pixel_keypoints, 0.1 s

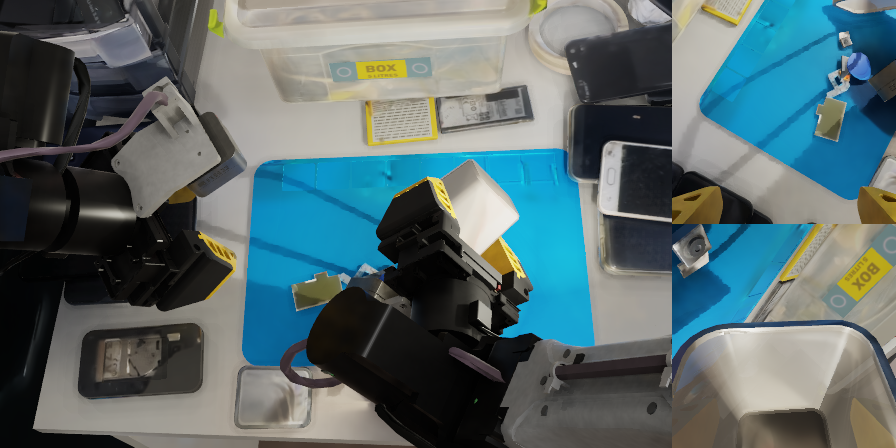R 100 -4 690, 16 -73 67, -69 -57 -45, 63. L -103 0 654, 60 8 80, 48 76 -44, 63. Camera 702, -13 -42 -90

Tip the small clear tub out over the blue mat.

R619664488661524488598440491 L235479500388560502346444499
